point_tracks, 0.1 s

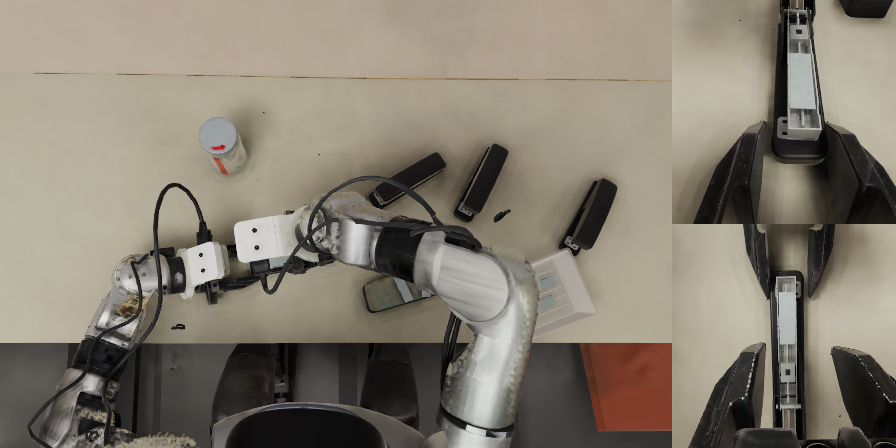R -61 35 785, -38 23 89, -16 -97 18, 37. L -110 60 844, 87 -8 48, 18 97 -17, 29. Camera 855, 3 -16 -99
0: (322.6, 230.9, 0.677)
1: (293.0, 271.8, 0.780)
2: (286.5, 229.6, 0.790)
10: (173.7, 276.5, 0.787)
11: (261.2, 282.7, 0.840)
12: (255.7, 249.1, 0.848)

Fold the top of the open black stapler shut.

0: (363.1, 226.4, 0.689)
1: (321.1, 270.2, 0.785)
2: (313.1, 227.4, 0.795)
10: (173.6, 276.4, 0.787)
11: (259.5, 272.6, 0.842)
12: (257.3, 258.9, 0.846)
